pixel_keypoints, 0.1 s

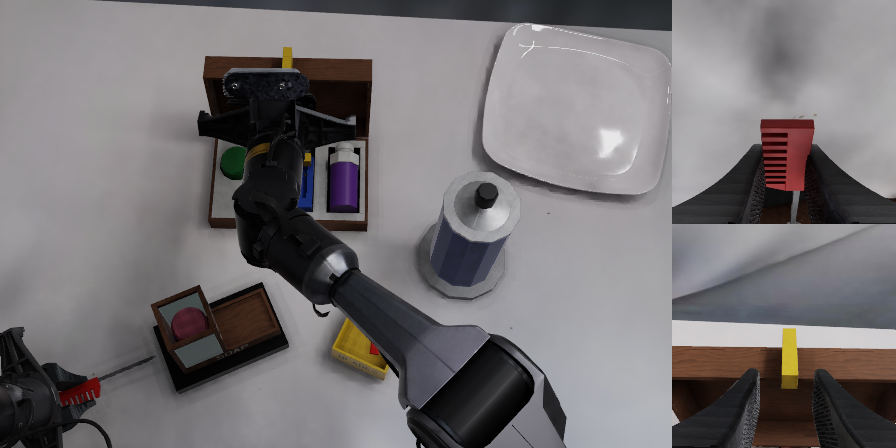R -60 -152 932, 2 -68 74, 100 2 -1, 28. L -289 191 935, 33 5 94, -39 -90 19, 22. Camera 985, 0 -39 -92

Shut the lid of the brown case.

R442382512430285511468286511 L167781500239742498246767502
